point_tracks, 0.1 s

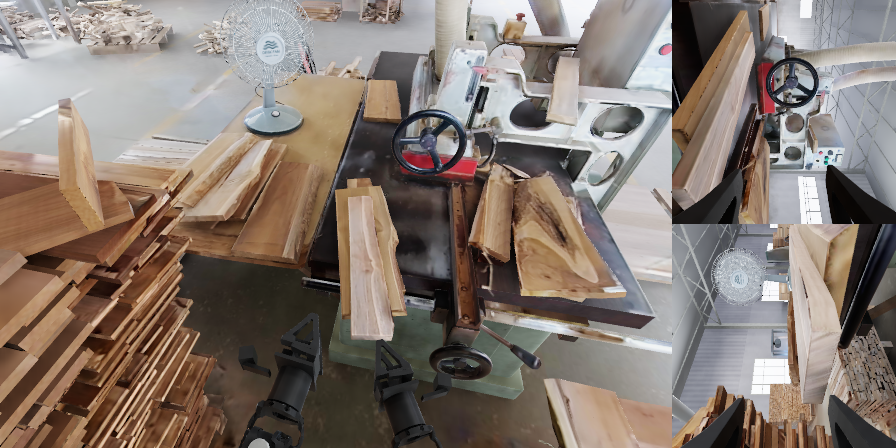R 90 256 664, -25 -67 70, 0 72 69, 52. L -41 191 615, 29 -66 70, 0 -73 -69, 52. Base. Head 0 44. Camera 724, 0 -72 -69
0: (404.7, 416.4, 0.580)
1: (382.6, 343.5, 0.639)
2: (379.4, 359.8, 0.688)
10: (289.0, 392.8, 0.531)
11: (312.9, 316.9, 0.590)
12: (314.8, 336.8, 0.639)
base: (0.000, 0.000, 0.000)
head: (-0.002, 0.764)

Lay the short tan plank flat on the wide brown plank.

0: (410.3, 405.8, 0.550)
1: (387.2, 329.9, 0.607)
2: (383.0, 347.5, 0.657)
10: (289.1, 392.9, 0.531)
11: (312.9, 316.8, 0.590)
12: (314.8, 336.9, 0.640)
